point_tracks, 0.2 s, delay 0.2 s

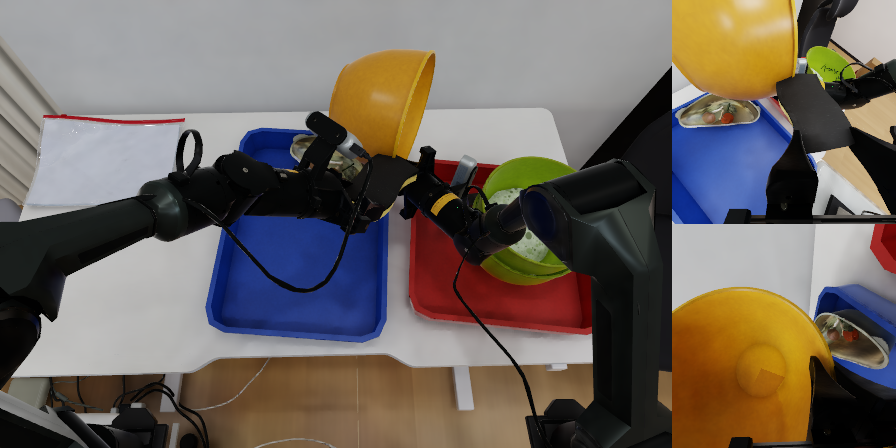R 107 -113 812, -51 -62 60, -15 75 65, 6. L 37 -35 633, 67 2 74, 62 53 -58, 55. Camera 849, 0 -45 -89
0: (435.6, 200.9, 0.741)
1: (395.4, 156.9, 0.804)
2: (392.0, 168.9, 0.821)
10: (300.7, 193.9, 0.544)
11: (379.1, 213.4, 0.611)
12: (345.5, 187.4, 0.654)

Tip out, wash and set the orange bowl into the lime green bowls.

0: (433.0, 200.5, 0.734)
1: (391.8, 158.6, 0.801)
2: (389.5, 167.8, 0.814)
10: (289.9, 213.6, 0.516)
11: (364.5, 222.8, 0.594)
12: (346.9, 207.9, 0.615)
